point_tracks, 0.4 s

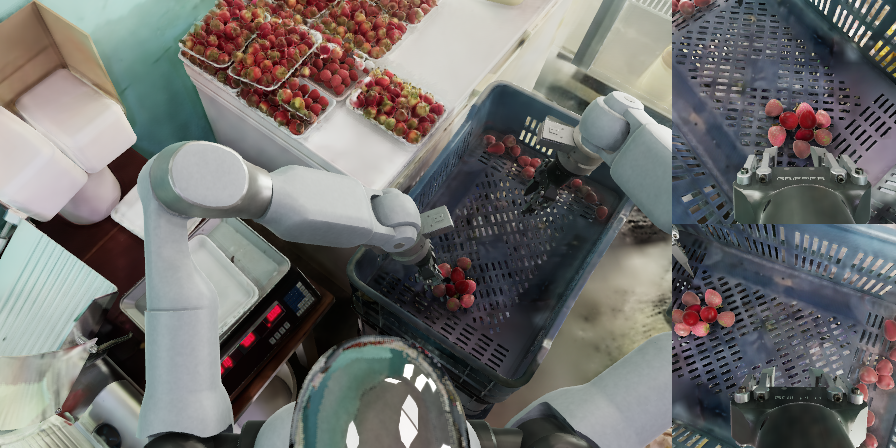R 404 -46 1169, -18 40 90, 28 -86 43, 45. L 213 102 1148, 43 36 83, 21 85 -48, 44. Camera 1277, -2 -44 -90
0: (555.4, 175.7, 1.061)
1: (523.2, 215.4, 1.155)
2: (527.1, 190.0, 1.183)
10: (420.6, 254.4, 1.049)
11: (442.3, 286.3, 1.133)
12: (433.2, 258.8, 1.164)

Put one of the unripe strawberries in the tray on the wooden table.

0: (555.4, 175.8, 1.061)
1: (523.2, 215.3, 1.155)
2: (527.1, 190.3, 1.183)
10: (425.5, 246.5, 1.076)
11: (440.2, 279.4, 1.165)
12: (438.8, 251.0, 1.190)
